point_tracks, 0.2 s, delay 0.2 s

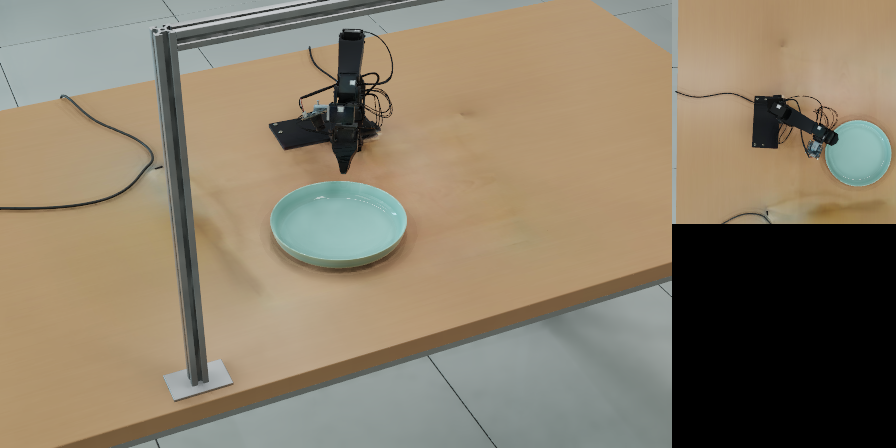R 12 -82 1543, -3 97 25, -10 25 -96, 28. Camera 880, 0 -81 -58
0: (347.0, 78.5, 1.513)
1: (346.1, 161.7, 1.566)
2: (342.9, 168.4, 1.520)

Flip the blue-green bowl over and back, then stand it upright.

0: (346.5, 86.9, 1.519)
1: (345.1, 170.6, 1.568)
2: (342.2, 176.4, 1.522)
